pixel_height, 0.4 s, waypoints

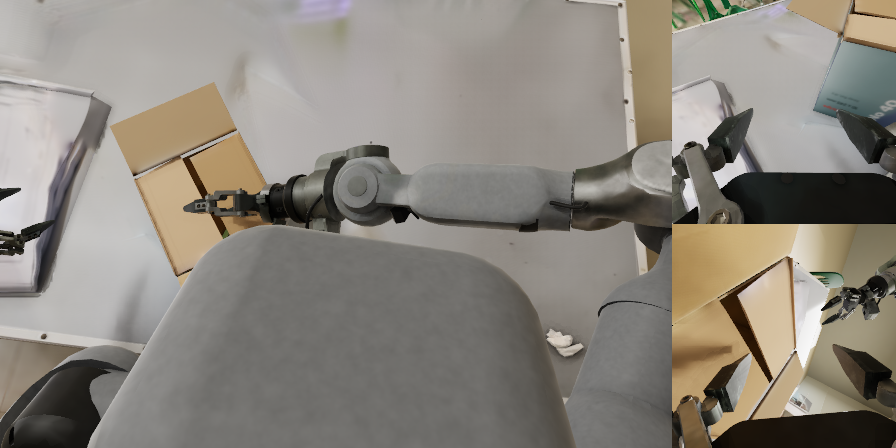R -207 825 339, -85 51 12, -52 -81 -27, 88. L -510 865 364, 52 60 62, 76 1 -65, 88. Camera 1116, 0 93 36, 100 0 0

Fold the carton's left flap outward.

R191212274 L035205252501500500500
